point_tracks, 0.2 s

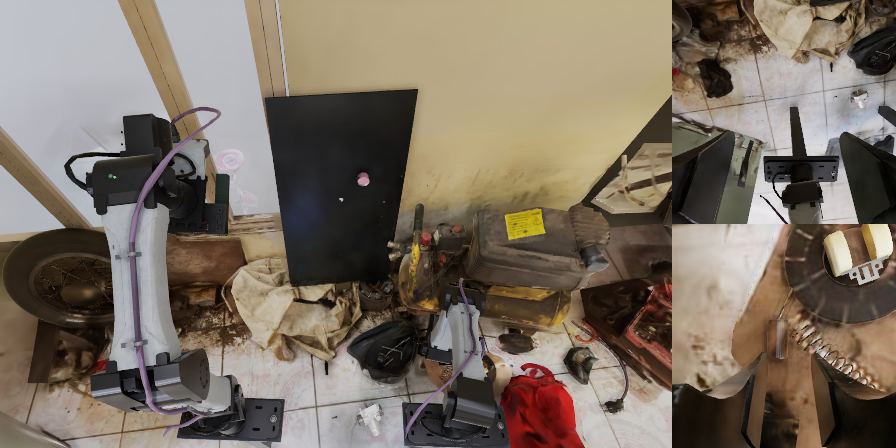R 389 429 1326, 70 26 67, 7 90 -42, 35. L -248 6 718, 2 9 100, 100 4 -3, 87. Camera 1379, 0 -56 -83
0: (433.1, 350.5, 1.246)
1: (450.8, 343.7, 1.338)
2: (453.9, 360.9, 1.315)
10: (169.8, 220.9, 0.598)
11: (228.4, 228.5, 0.716)
12: (169.9, 226.3, 0.719)

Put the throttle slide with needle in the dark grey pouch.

0: (433.3, 348.5, 1.256)
1: (449.9, 340.3, 1.350)
2: (452.8, 357.3, 1.329)
10: (169.7, 220.9, 0.598)
11: (228.4, 228.5, 0.716)
12: (169.9, 226.3, 0.719)
